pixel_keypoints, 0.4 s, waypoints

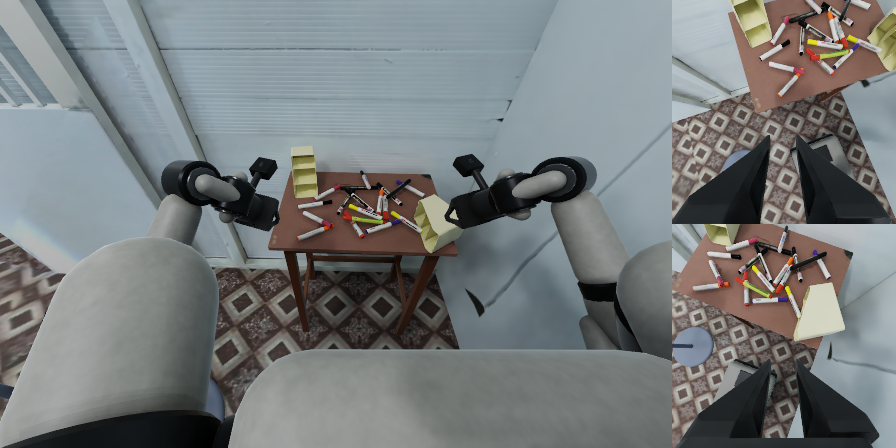R 276 -19 594, -19 19 96, 94 -25 24, 30. L -154 -14 597, 20 20 96, 94 24 -25, 30. Base. Camera 641, 0 -70 -72

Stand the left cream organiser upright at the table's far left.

R658467500608491499627483501 L406471500443494502426488499 B519501498
